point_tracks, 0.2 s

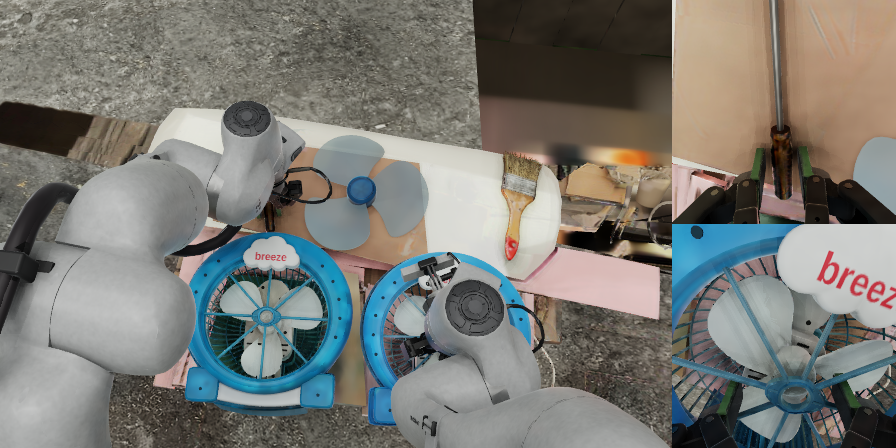R 175 190 1136, 4 27 96, 93 -35 6, 76. L -128 -28 1320, 0 37 93, 99 -10 4, 28. Camera 1261, 0 -40 -92
0: (452.1, 331.0, 1.021)
1: (415.8, 350.8, 1.133)
2: (470.2, 329.4, 1.139)
10: (262.5, 182.8, 1.209)
11: (281.0, 208.2, 1.321)
12: (256.0, 210.8, 1.319)

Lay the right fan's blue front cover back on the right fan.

0: (452.7, 330.1, 1.022)
1: (416.0, 350.4, 1.134)
2: (471.1, 328.8, 1.140)
10: (262.6, 182.8, 1.208)
11: (282.6, 208.0, 1.321)
12: (254.3, 210.9, 1.319)
